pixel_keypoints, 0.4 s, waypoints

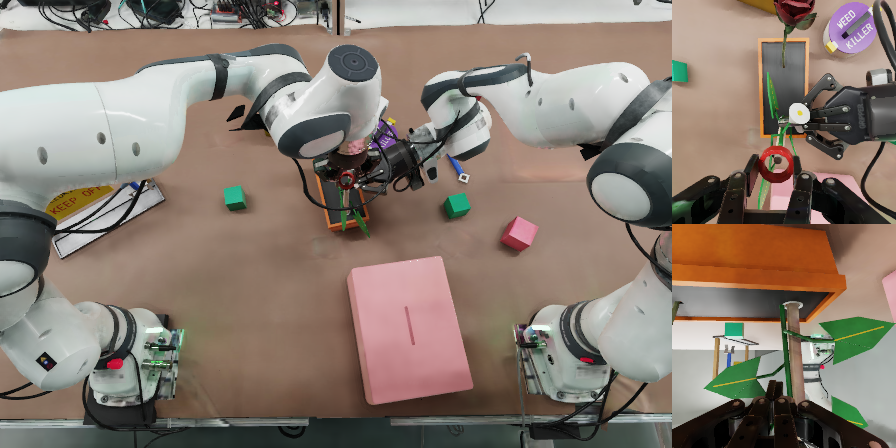R 30 -91 967, -88 45 17, 38 87 -32, 0. L 24 -96 866, -1 34 94, 97 -21 8, 36. Camera 1045, 0 -34 -94

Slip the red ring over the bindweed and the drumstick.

R556409500510439500514449500 L512396510515436507506439511
